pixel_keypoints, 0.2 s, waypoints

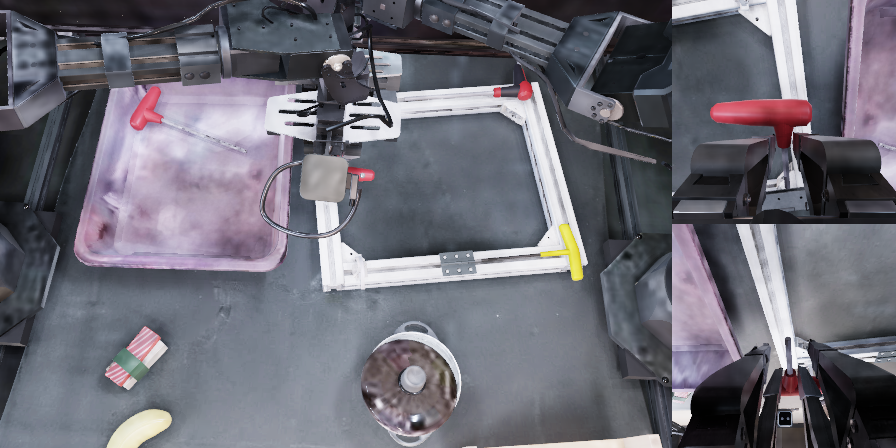R -1 -118 772, -2 66 75, 100 4 -2, 28. L -1 -88 755, 0 39 92, -100 -6 3, 13. Camera 778, 0 -40 -92

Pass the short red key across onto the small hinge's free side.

R501246500483364500517367500 L498316500491397500507399500
